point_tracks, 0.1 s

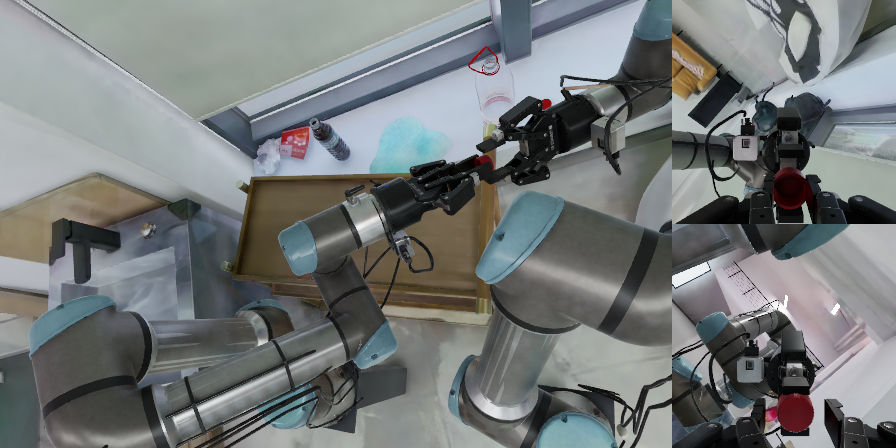R 235 -94 717, -90 43 -5, -34 -78 -52, 51. L 219 -87 715, 91 -42 6, -26 -46 85, 30. Camera 1347, -37 -25 -89
0: (556.5, 130.5, 0.723)
1: (491.9, 182.0, 0.736)
2: (484.2, 142.6, 0.698)
10: (408.2, 199.7, 0.708)
11: (469.9, 161.8, 0.736)
12: (486.9, 173.2, 0.693)

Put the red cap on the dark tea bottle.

0: (554.9, 131.5, 0.722)
1: (488.1, 172.5, 0.725)
2: (484.6, 155.1, 0.708)
10: (408.2, 199.6, 0.708)
11: (474.8, 164.9, 0.723)
12: (481.6, 169.5, 0.706)
